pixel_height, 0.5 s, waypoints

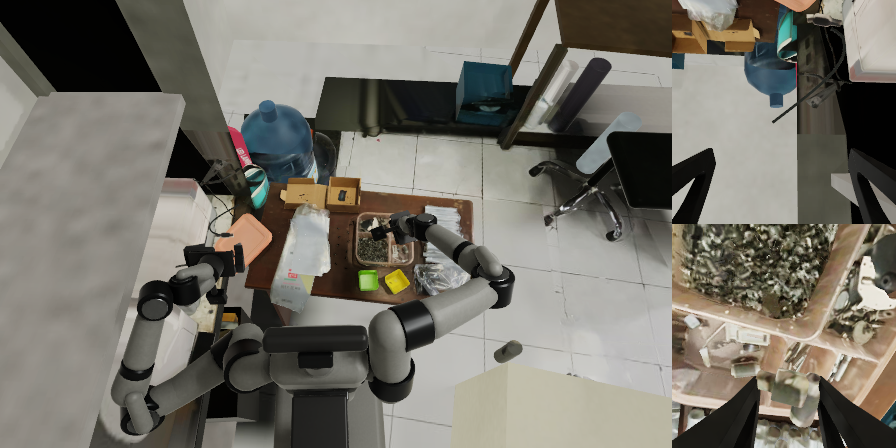R 203 1193 599, -10 98 18, -29 -20 94, 36. L -292 903 419, -1 62 79, -100 0 -2, 89. Camera 1281, 0 88 47, 100 0 0

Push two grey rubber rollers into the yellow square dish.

R381237094524422490464
